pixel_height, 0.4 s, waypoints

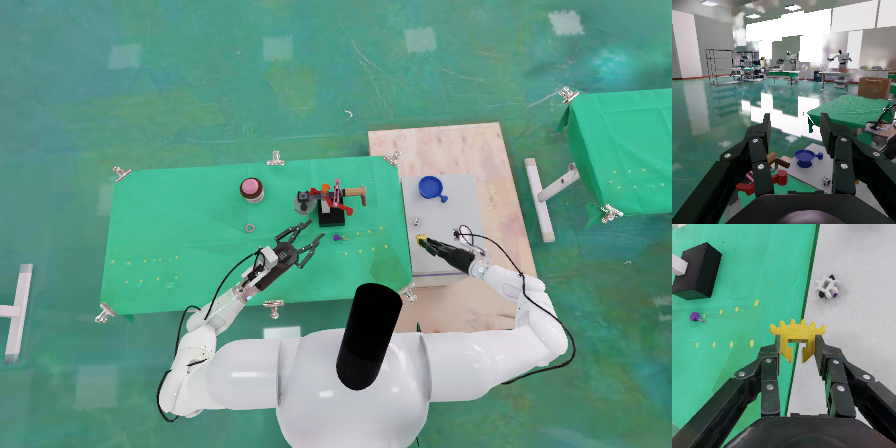R 339 1329 352, -52 66 55, 85 49 20, 33. L -58 1017 308, 75 -15 65, 65 -2 -76, 49. Camera 1415, 0 95 30, 100 0 0

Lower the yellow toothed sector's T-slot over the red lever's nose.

R416238151483514537467 L300233500513515486501
